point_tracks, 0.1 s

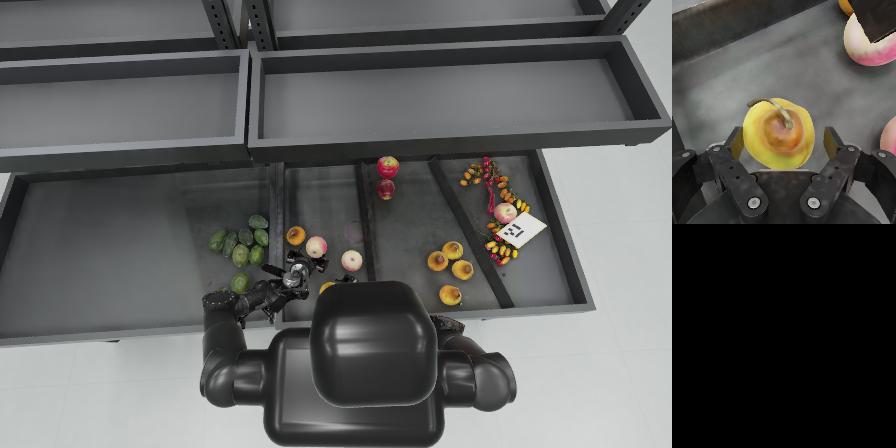R -17 254 1290, -58 -1 82, 48 -82 33, 83. L -90 112 1301, 20 -31 93, -96 -25 12, 86. Camera 1333, -1 -38 -92
0: (351.0, 296.9, 1.192)
1: (325.0, 302.9, 1.273)
2: (338.0, 279.2, 1.306)
10: (303.5, 266.7, 1.190)
11: (299.3, 249.6, 1.307)
12: (325.7, 256.9, 1.295)

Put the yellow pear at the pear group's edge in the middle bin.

0: (354.0, 297.1, 1.167)
1: (327.3, 303.2, 1.248)
2: (340.6, 279.0, 1.281)
10: (303.5, 266.7, 1.190)
11: (299.2, 249.6, 1.307)
12: (325.8, 256.9, 1.295)
